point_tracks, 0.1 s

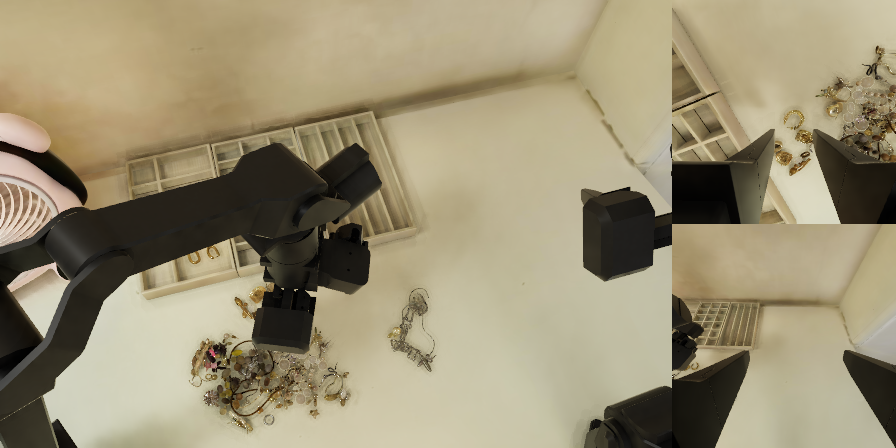R 264 -32 510, -21 -35 91, 96 -24 13, 86. L -51 86 723, -2 49 87, -11 87 -49, 34. Camera 721, 0 -48 -88
0: (756.9, 237.9, 0.400)
1: (582.6, 201.3, 0.503)
2: (690.9, 173.5, 0.516)
10: (290.2, 250.1, 0.619)
11: (291.4, 313.9, 0.710)
12: (297.8, 273.7, 0.737)

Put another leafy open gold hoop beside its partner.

0: (756.9, 238.0, 0.400)
1: (582.6, 201.5, 0.503)
2: (690.8, 173.5, 0.516)
10: (291.7, 256.5, 0.630)
11: (293.6, 318.6, 0.722)
12: (298.2, 278.8, 0.748)
